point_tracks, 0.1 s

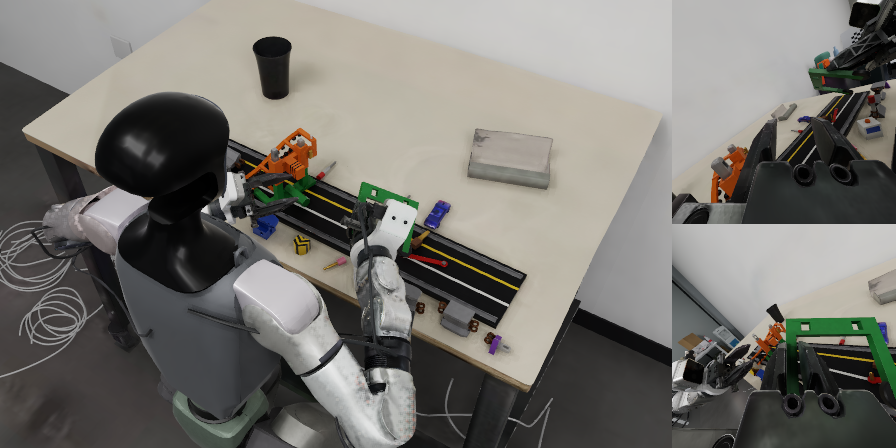R 41 -25 1068, -10 -69 71, 86 30 42, 12. L -78 -59 1126, 97 -25 5, 26 93 -26, 37. Camera 923, 0 -68 -73
0: (372.5, 264.5, 0.982)
1: (353.3, 205.0, 1.061)
2: (370.3, 211.3, 1.074)
10: (217.8, 206.6, 1.119)
11: (292.8, 204.2, 1.118)
12: (284.5, 172.6, 1.133)

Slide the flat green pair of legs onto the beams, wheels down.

0: (368.9, 272.0, 0.997)
1: (346.0, 206.9, 1.061)
2: (356.4, 209.3, 1.072)
10: (236.2, 198.1, 1.123)
11: (310.4, 205.4, 1.117)
12: (306.0, 171.3, 1.124)
